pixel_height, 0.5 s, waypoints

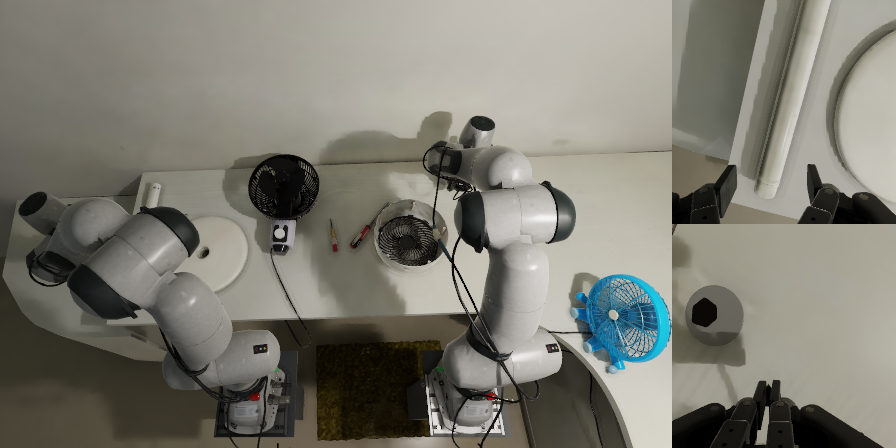R 392 1196 770, -1 100 3, 52 3 -86, 9. L -717 1111 456, 0 100 0, 96 0 29, 62. Camera 1275, -2 89 46, 100 2 0

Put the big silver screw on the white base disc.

R411183194513448499492 L112261164500500500500
